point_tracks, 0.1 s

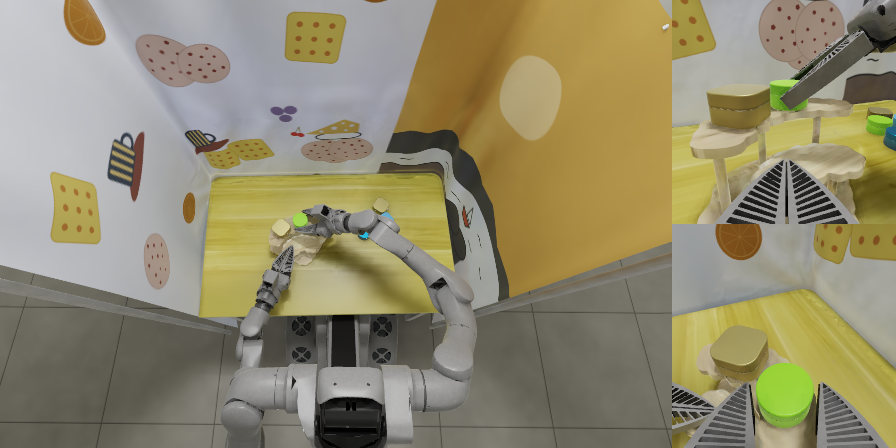R -129 -9 1344, -72 -3 69, 35 -88 32, 69. L -173 98 1370, 32 -77 56, 94 31 -12, 0. Camera 1398, 0 -34 -94
0: (323.8, 222.5, 1.261)
1: (297.3, 232.1, 1.330)
2: (306.2, 211.5, 1.358)
10: (278.3, 275.6, 1.304)
11: (293.6, 250.1, 1.369)
12: (288.8, 248.5, 1.371)

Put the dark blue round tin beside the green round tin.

0: (325.7, 222.6, 1.253)
1: (298.9, 232.3, 1.323)
2: (308.0, 211.2, 1.351)
